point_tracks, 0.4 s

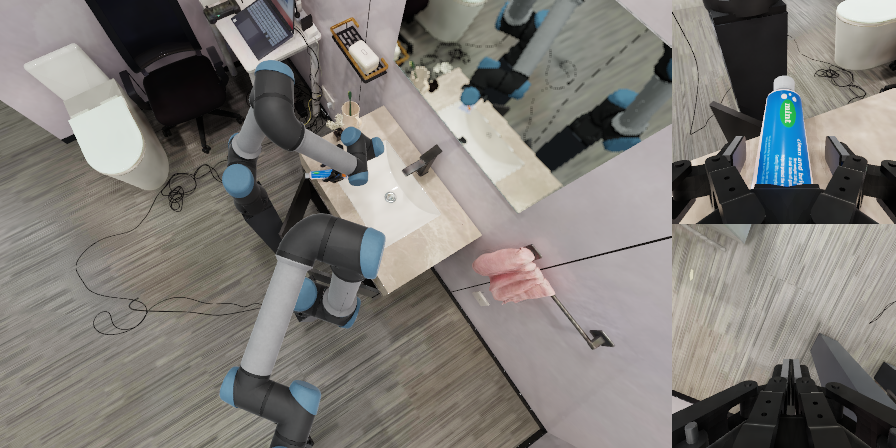R -115 588 911, 0 30 95, -81 -56 17, 1. L -54 -236 1423, -78 28 56, -13 -95 29, 66. Camera 1848, 0 -30 -96
0: (291.1, 439.2, 0.796)
1: (299.7, 426.7, 0.909)
2: (294.0, 421.8, 0.913)
10: (345.2, 162.3, 1.356)
11: (323.2, 164.3, 1.436)
12: (325.5, 181.0, 1.411)

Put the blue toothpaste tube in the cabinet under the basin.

0: (291.1, 439.2, 0.796)
1: (299.5, 426.5, 0.909)
2: (294.1, 421.9, 0.912)
10: (344.6, 162.4, 1.354)
11: (323.1, 168.0, 1.427)
12: (324.4, 177.4, 1.413)
